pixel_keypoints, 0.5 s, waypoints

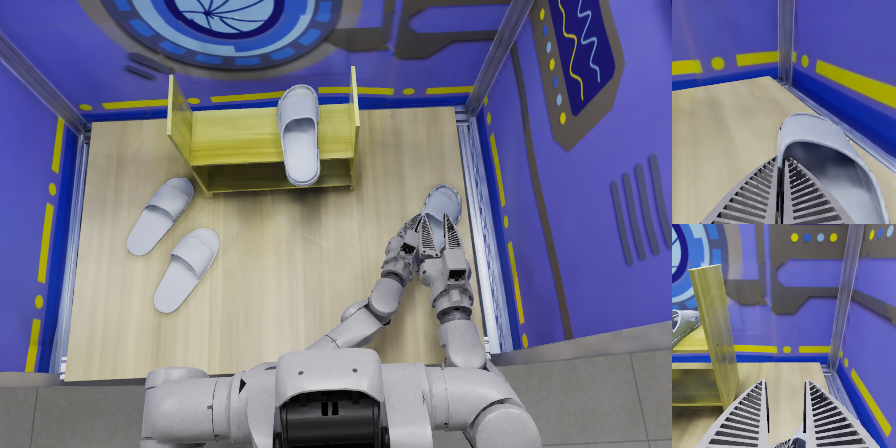R 223 -8 1145, -3 -77 63, 100 -4 0, 38. L 236 -15 1419, 39 -63 67, 90 41 -13, 3. Camera 1398, -1 -30 -95

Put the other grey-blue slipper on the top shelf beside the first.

R607560500585496500612494500 L529526382552484388547479387
